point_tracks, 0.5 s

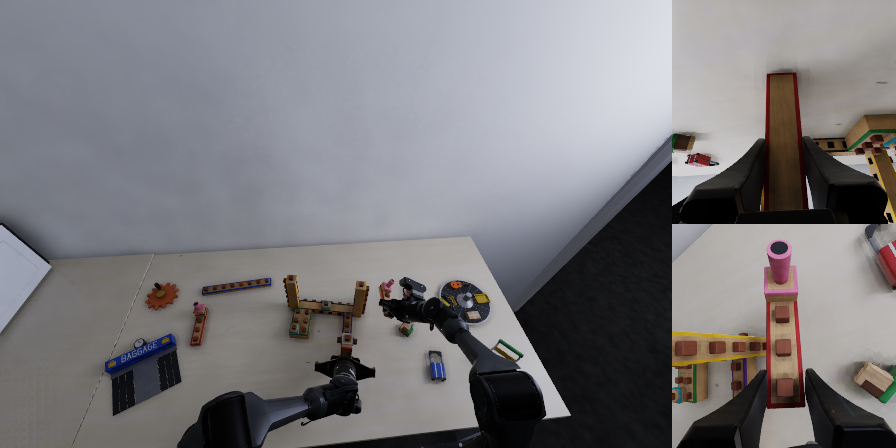R 178 280 923, -39 24 89, 87 41 26, 31. L 28 406 842, 5 13 99, -99 -8 6, 31. Camera 971, 2 -69 -72
0: (413.8, 311.2, 0.817)
1: (384.2, 307.5, 0.917)
2: (397.0, 312.7, 0.930)
10: (344.5, 377.2, 0.724)
11: (336.7, 360.0, 0.844)
12: (353.9, 361.8, 0.841)

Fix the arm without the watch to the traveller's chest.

0: (414.4, 321.2, 0.790)
1: (382.5, 318.3, 0.884)
2: (390.3, 326.7, 0.889)
10: (345.5, 373.9, 0.720)
11: (340.6, 356.6, 0.840)
12: (353.5, 357.9, 0.837)
